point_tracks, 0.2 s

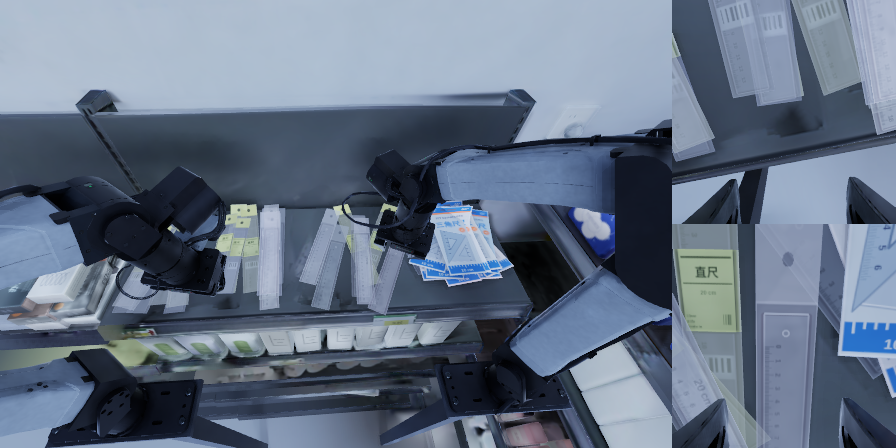R 133 55 625, 0 50 87, 94 30 -17, 55. L -232 102 509, 0 45 90, 99 10 -5, 55. Camera 573, 3 -64 -77
0: (409.7, 221.3, 0.521)
1: (380.7, 243.8, 0.632)
2: (414.6, 254.8, 0.619)
10: (169.6, 258.7, 0.402)
11: (225.2, 284.2, 0.507)
12: (184.1, 279.3, 0.511)

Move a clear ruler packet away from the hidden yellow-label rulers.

0: (408.9, 220.8, 0.522)
1: (381.7, 242.5, 0.635)
2: (414.8, 253.9, 0.620)
10: (169.5, 258.8, 0.402)
11: (225.1, 284.3, 0.507)
12: (183.9, 279.5, 0.511)
